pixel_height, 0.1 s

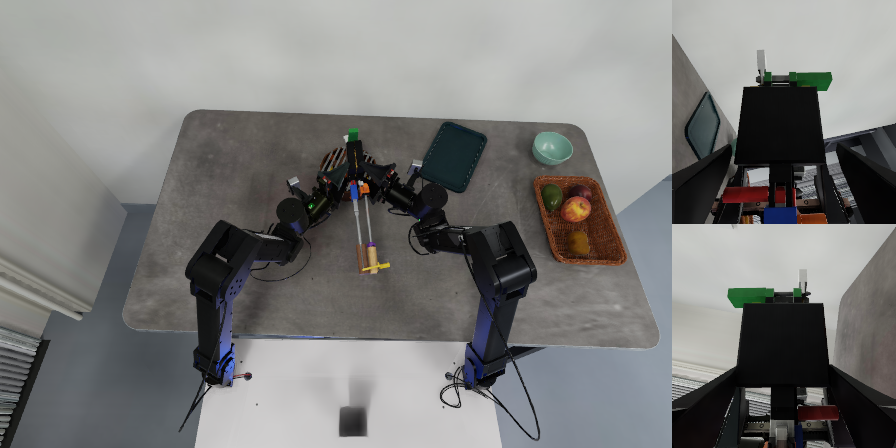R 80 760 576, -83 -13 55, -2 98 20, 76. L 37 760 571, 65 -17 74, -1 -98 -21, 86. Camera 979, 2 87 49, 100 -2 0

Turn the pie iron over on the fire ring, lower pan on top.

R362173219500500500458 L348173217499500501501
